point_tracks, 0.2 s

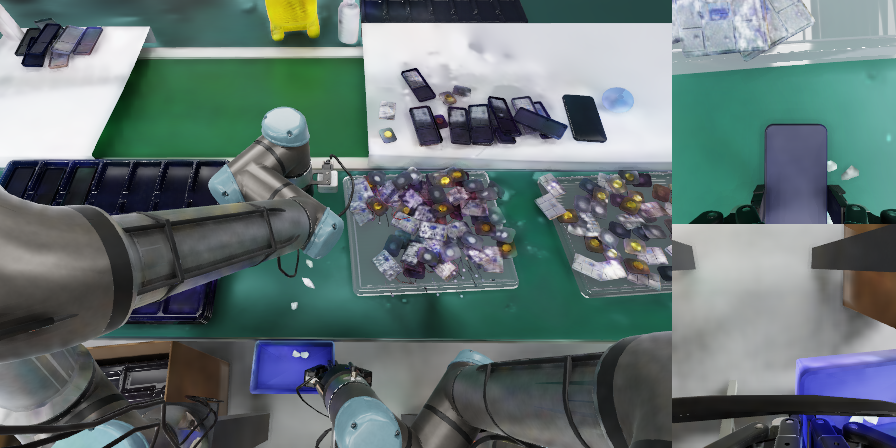R -7 295 722, -16 12 98, -99 -8 -15, 7. L -85 -10 848, 0 50 87, -1 87 -50, 54. Camera 763, 0 -46 -89
0: (342.8, 386.6, 0.605)
1: (338.8, 367.2, 0.724)
2: (326.1, 366.9, 0.720)
10: (296.3, 191.0, 0.744)
11: (300.1, 233.1, 0.830)
12: (301.9, 206.8, 0.866)

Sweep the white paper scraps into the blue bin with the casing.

0: (343.0, 386.4, 0.605)
1: (337.4, 367.0, 0.724)
2: (327.8, 366.8, 0.721)
10: (295.5, 201.7, 0.730)
11: (299.5, 243.5, 0.816)
12: (301.3, 216.1, 0.853)
